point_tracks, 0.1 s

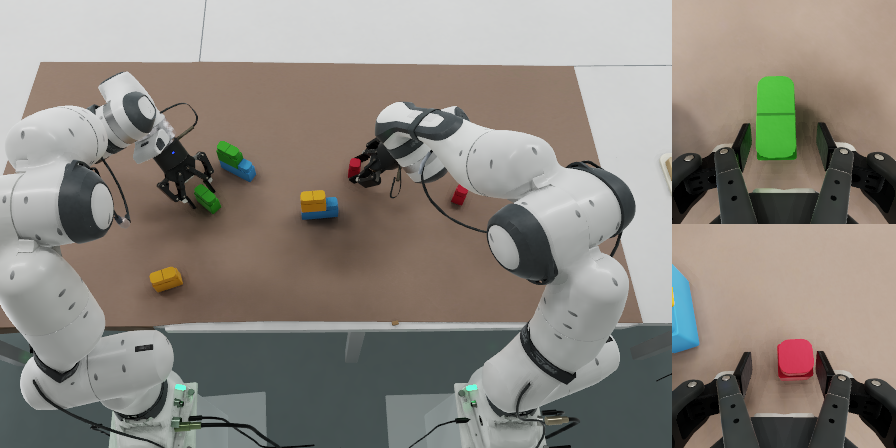R 51 -140 1345, -64 23 73, 21 -86 46, 61. L -340 -66 1314, 44 74 51, -67 65 -36, 61. Camera 1181, 2 -44 -90
0: (388.9, 155.1, 1.257)
1: (352.7, 183.0, 1.326)
2: (358.8, 157.6, 1.363)
10: (174.0, 160.0, 1.253)
11: (190.0, 208.1, 1.299)
12: (214.5, 188.0, 1.328)

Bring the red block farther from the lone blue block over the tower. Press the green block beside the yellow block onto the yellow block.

0: (386.2, 154.1, 1.269)
1: (350.9, 180.8, 1.341)
2: (356.4, 156.5, 1.374)
10: (175.5, 160.5, 1.253)
11: (193.3, 207.7, 1.301)
12: (216.2, 188.0, 1.327)
